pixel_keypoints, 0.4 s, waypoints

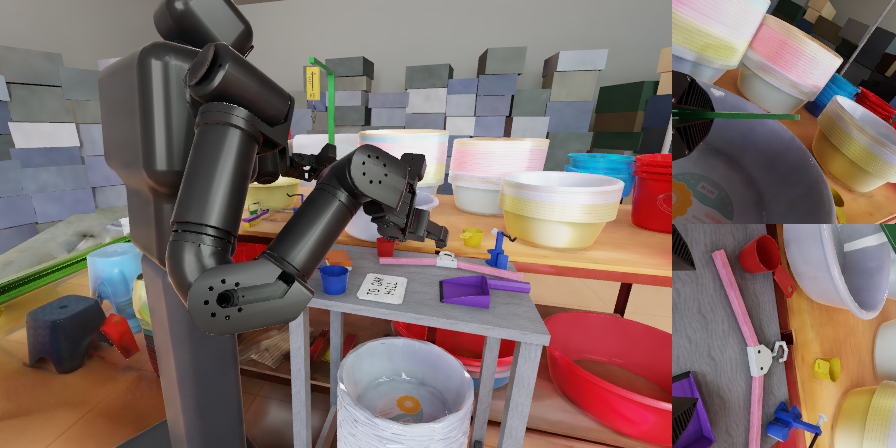R 187 41 766, 38 35 86, 88 14 -45, 94. L 85 -149 1119, 90 14 42, 1 94 -33, 5. Camera 360, 0 -96 -28

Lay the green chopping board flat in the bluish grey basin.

L518426521544458516546452512
